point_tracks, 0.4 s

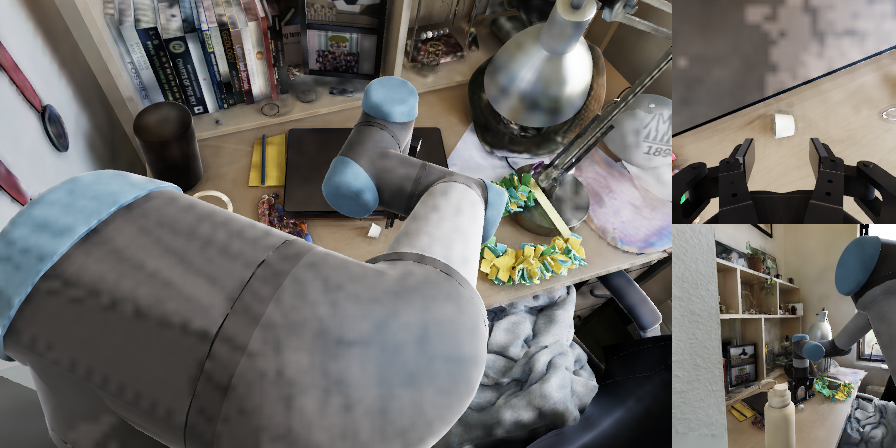R 74 -14 856, 0 54 84, 94 30 -19, 46. Camera 787, 0 -54 -84
0: (380.6, 176.5, 0.755)
1: (358.8, 211.4, 0.862)
2: (392.0, 221.6, 0.849)

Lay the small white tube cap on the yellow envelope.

0: (383.1, 178.5, 0.761)
1: (360.8, 212.4, 0.869)
2: (393.6, 223.1, 0.856)
